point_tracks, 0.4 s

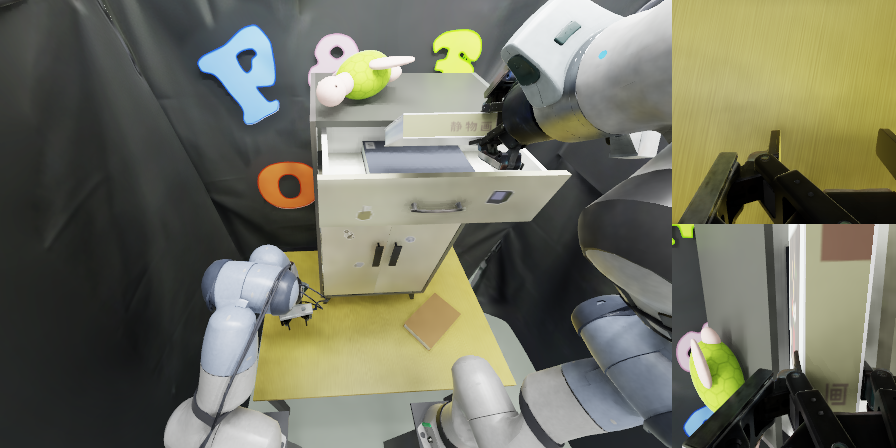R 236 -156 417, 0 -18 98, 1 98 18, 38. L -174 469 1164, 8 90 43, -97 18 -18, 74. Camera 1309, 1 -68 -73
0: (535.8, 110.2, 0.299)
1: (480.7, 111.0, 0.412)
2: (477.5, 147.8, 0.422)
10: (294.0, 306.4, 1.112)
11: (287.8, 328.7, 1.155)
12: (308.2, 323.6, 1.172)

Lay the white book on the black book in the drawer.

0: (531.1, 79.5, 0.295)
1: (471.9, 99.4, 0.410)
2: (470.8, 112.6, 0.414)
10: (294.0, 306.4, 1.111)
11: (287.9, 328.7, 1.155)
12: (308.1, 323.6, 1.172)
